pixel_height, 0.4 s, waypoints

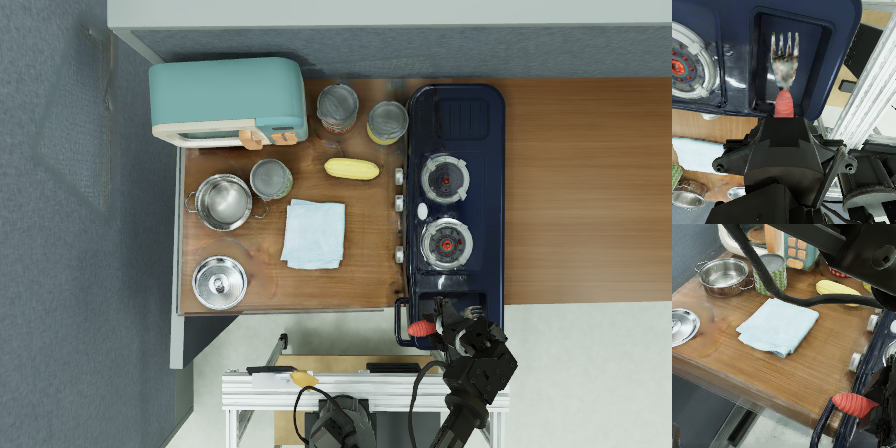R 139 658 -168, -25 97 -4, 18 0 -98, 22. Camera 748, -2 100 -2, 100 2 0

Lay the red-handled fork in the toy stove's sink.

R435321070501514500489
